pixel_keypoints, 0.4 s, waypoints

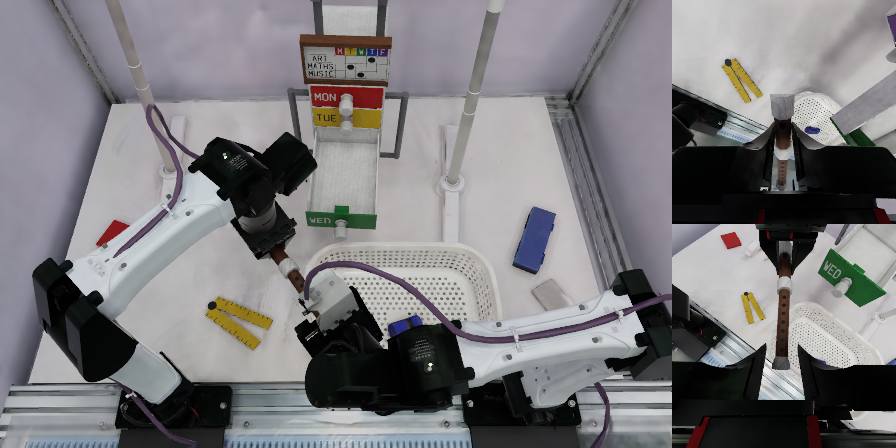R -12 148 753, -48 -40 78, 79 -58 19, 48. L -108 37 838, -10 23 97, 79 -57 22, 23. Camera 944, -2 -51 -86

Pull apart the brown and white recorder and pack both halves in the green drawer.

R517696540460644533498603532 L434509501441528498432538503
